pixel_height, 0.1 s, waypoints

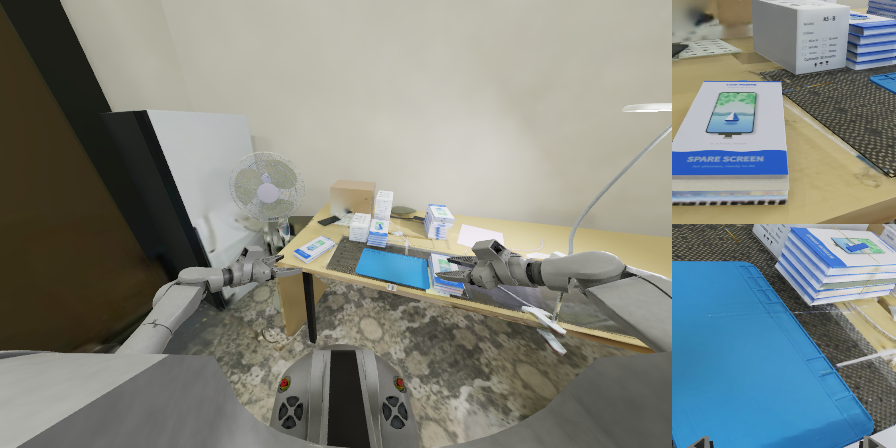R 392 448 524, -34 58 74, 73 -34 59, 69. L -191 513 627, 65 34 68, 73 0 -69, 118. Base. Camera 565, 0 46 89, 100 0 0

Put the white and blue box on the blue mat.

R446268117501501501501 L290263051500500500500 B514498507
